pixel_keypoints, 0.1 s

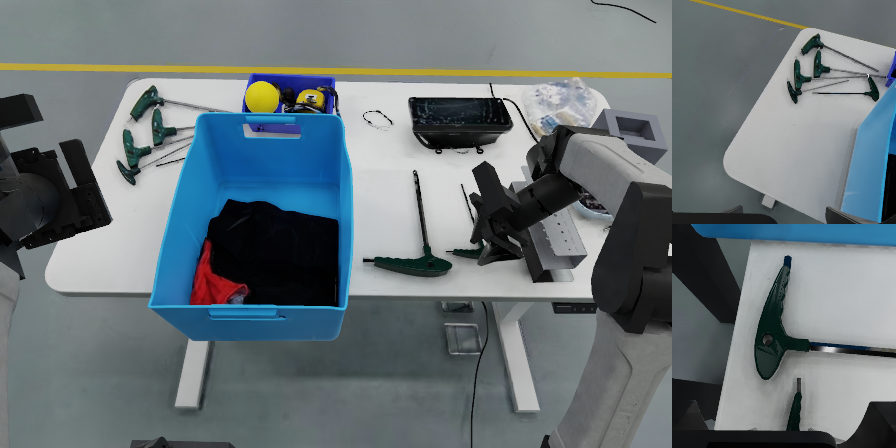R 260 48 768, -64 50 58, -8 -80 60, 45. L -338 -3 544, -30 -21 93, 92 -31 23, 72. Camera 685, 2 -58 -82

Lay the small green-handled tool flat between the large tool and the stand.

R749483352677549402680494405 L204533500276480501196515499
